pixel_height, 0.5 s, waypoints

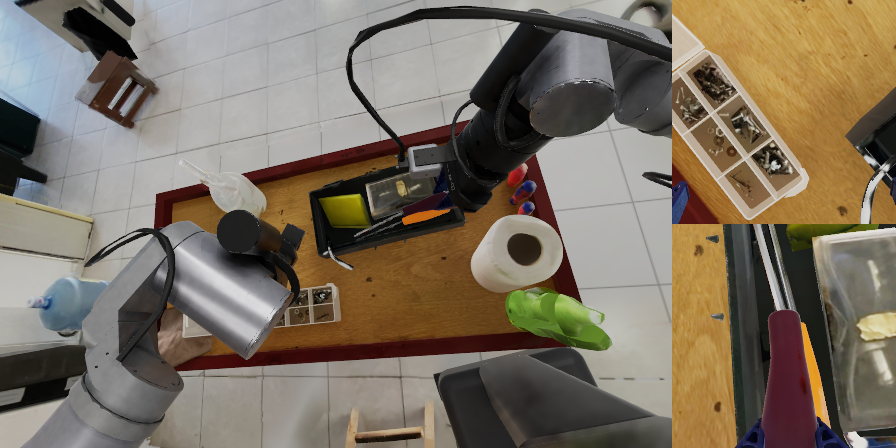R 16 575 197, -52 84 -16, -10 12 99, 25. L -255 507 66, -29 94 17, 49 -1 87, 102. Camera 703, -28 92 27, 96 29 0

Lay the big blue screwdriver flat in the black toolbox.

R436211079501499499475 L280274196500500500501
